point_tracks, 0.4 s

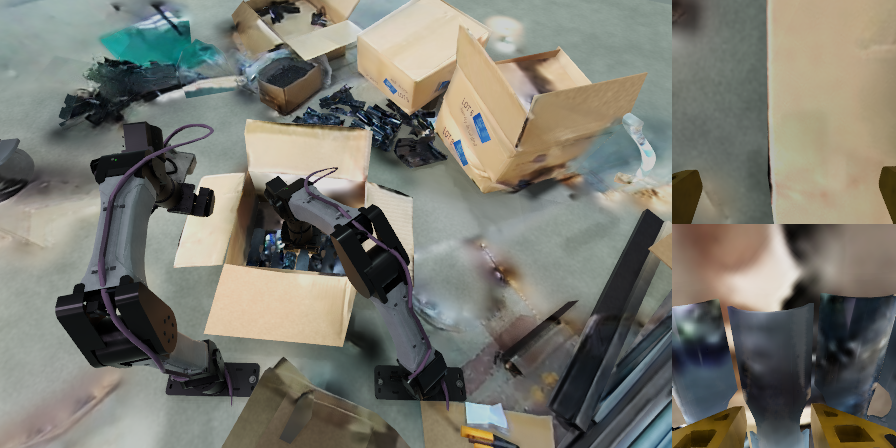R -86 68 939, 0 52 86, 100 8 -5, 33. L -345 -47 782, -10 15 98, 99 13 8, 93. Camera 869, 1 -51 -86
0: (300.0, 226.4, 0.836)
1: (294.4, 248.2, 0.940)
2: (313.9, 249.8, 0.938)
10: (161.4, 189.8, 0.664)
11: (208.3, 206.4, 0.786)
12: (156.7, 199.5, 0.778)

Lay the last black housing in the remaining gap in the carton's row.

0: (299.7, 224.8, 0.831)
1: (290.8, 246.0, 0.936)
2: (315.2, 248.3, 0.934)
10: (161.4, 189.8, 0.664)
11: (208.5, 206.5, 0.786)
12: (156.5, 199.4, 0.777)
